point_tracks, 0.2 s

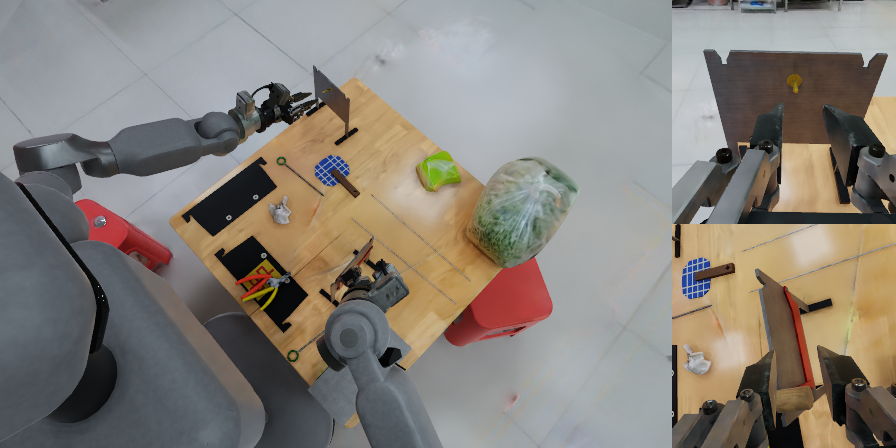R 58 109 892, 8 -17 98, 66 75 8, 30. L -68 -353 1147, 73 -45 51, 64 71 -29, 27. Camera 1111, 0 -38 -93
0: (361.2, 292.6, 0.774)
1: (355.0, 265.3, 0.890)
2: (370.0, 282.5, 0.893)
10: (277.1, 111.5, 1.086)
11: (316.9, 103.2, 1.140)
12: (306.4, 92.8, 1.154)

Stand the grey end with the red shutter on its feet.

0: (357.0, 283.1, 0.780)
1: (351.9, 261.2, 0.898)
2: (367.6, 277.6, 0.899)
10: (277.1, 111.5, 1.086)
11: (317.1, 103.4, 1.140)
12: (306.3, 92.7, 1.154)
